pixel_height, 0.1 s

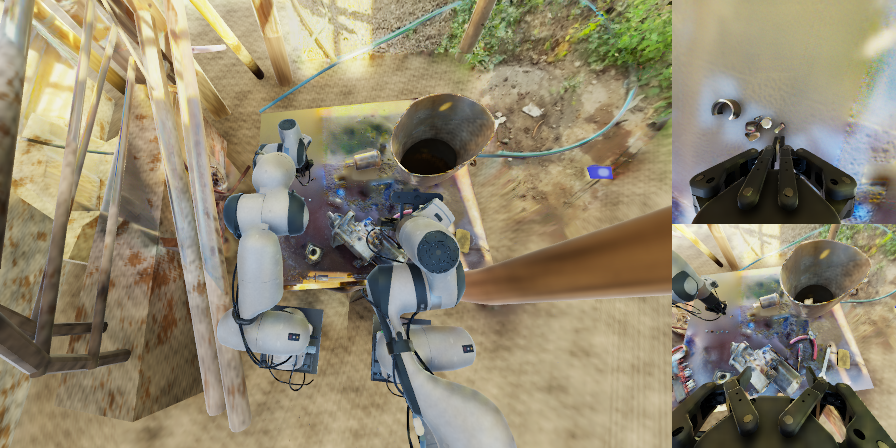R 167 727 267, 5 87 49, 100 -1 -8, 89. L -214 1112 668, 0 100 0, 97 0 25, 7. Camera 1125, -4 94 34, 100 4 0

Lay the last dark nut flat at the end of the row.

R402221397500500500501 L303173048500503500493
